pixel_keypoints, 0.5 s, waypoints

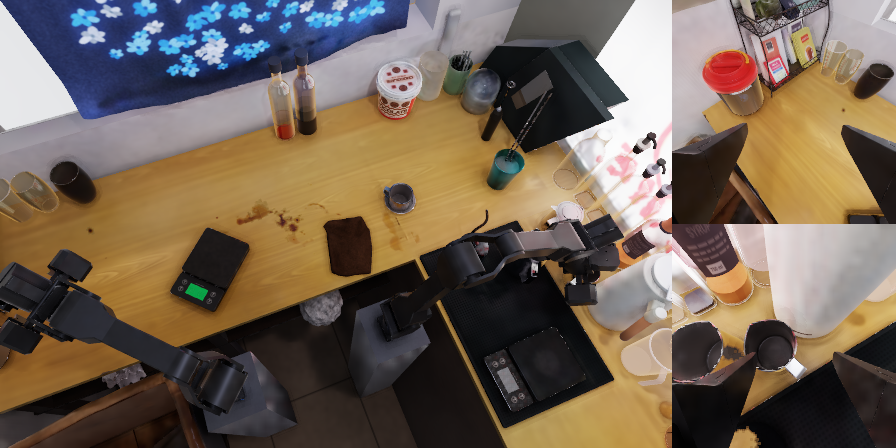R 595 124 1101, 59 42 69, -14 89 -42, 70. L -573 137 879, -72 -1 70, 40 -82 40, 86. Camera 1143, 0 -43 -90

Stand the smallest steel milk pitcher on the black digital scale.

R738554507749568498750594515 L221619500
